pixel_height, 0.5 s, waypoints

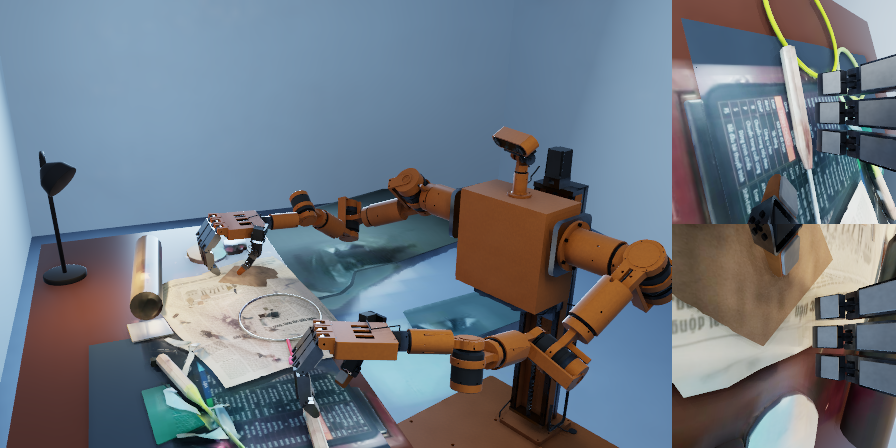R -327 822 1843, 3 100 -2, 91 -3 -42, 51, tips -133 -50 134, -151 -109 132, -129 -138 130, -105 -163 117. L -8 786 1156, 0 100 -1, -59 0 -80, 57, tips -134 57 131, -151 123 129, -126 149 128, -100 173 117. Base. Head -17 35. Camera 858, 0 34 94, 100 0 0

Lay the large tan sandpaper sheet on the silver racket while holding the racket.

R231270034500500500499t500500500i501501500m501500500r500500500 L332387072499499501499t500500500i501499500m499501500r499501500 B500500500 E500500
